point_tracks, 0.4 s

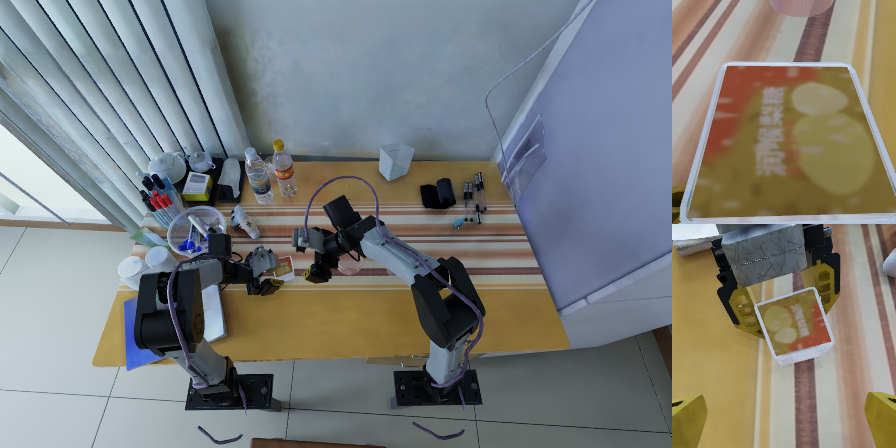R -75 95 926, -71 39 59, -2 -84 54, 83. L -166 141 1003, 78 8 62, 29 83 -47, 55. Camera 971, -1 -50 -87
0: (340.1, 243.6, 0.856)
1: (307.0, 277.7, 0.898)
2: (308.1, 243.0, 0.954)
10: (237.9, 273.5, 0.929)
11: (280.8, 285.0, 0.985)
12: (275.2, 261.5, 1.021)

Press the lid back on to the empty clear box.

0: (329.7, 242.0, 0.866)
1: (298.6, 278.6, 0.902)
2: (295.1, 243.9, 0.954)
10: (237.4, 274.9, 0.926)
11: (280.4, 285.9, 0.979)
12: (276.5, 265.4, 1.012)
